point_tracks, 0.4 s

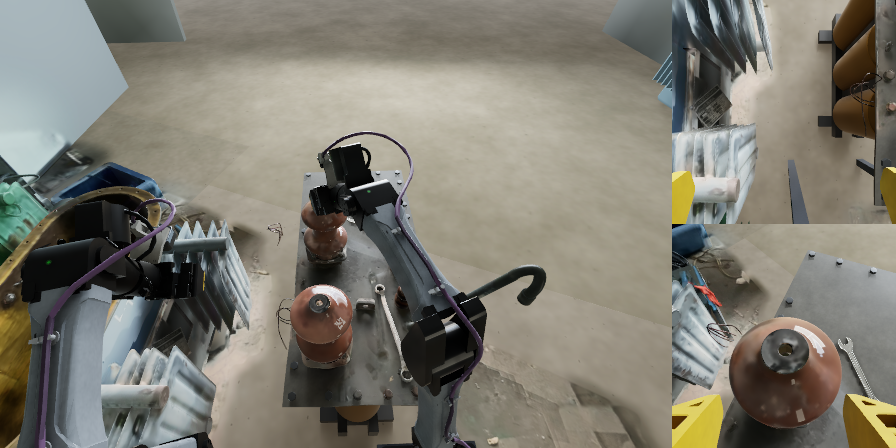R -12 -69 761, -30 -12 95, 92 -30 25, 58. L -325 115 616, 1 26 97, 100 -5 0, 93. Camera 829, -2 -67 -74
0: (347.7, 197.3, 0.647)
1: (315.9, 199.8, 0.751)
2: (345.7, 190.9, 0.770)
10: (130.1, 277.2, 0.500)
11: (198.4, 281.6, 0.616)
12: (140.5, 284.3, 0.616)

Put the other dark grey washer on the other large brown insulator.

0: (349.9, 199.6, 0.637)
1: (317.5, 202.7, 0.741)
2: (347.9, 193.5, 0.761)
10: (130.0, 277.3, 0.500)
11: (198.4, 281.6, 0.616)
12: (140.5, 284.3, 0.616)
